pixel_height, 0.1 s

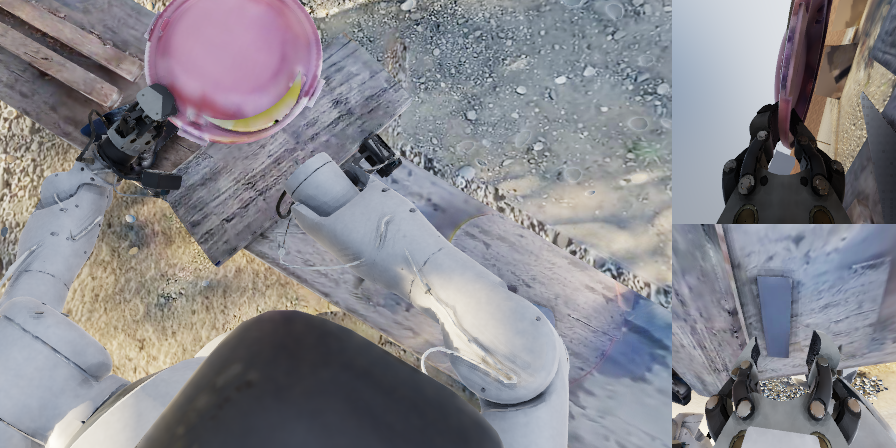R 18 961 219, 13 98 18, 67 5 -74, 67. L -273 844 376, 74 -37 56, 29 93 23, 8. Camera 1026, 0 98 19, 100 0 0

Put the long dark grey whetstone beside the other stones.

R338202064501502500499 L170098182500500500492
